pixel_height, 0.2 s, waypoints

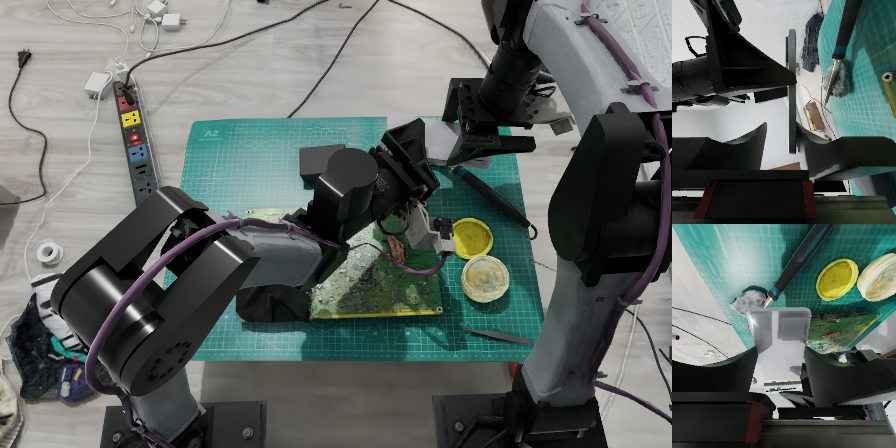R 165 591 413, -6 100 -3, 0 -3 -100, 72. L 101 567 399, 74 18 65, -24 97 0, 45. Camera 721, -2 91 42, 100 2 0

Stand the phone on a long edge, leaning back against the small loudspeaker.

R454139130500500500460 L414143141497500501499
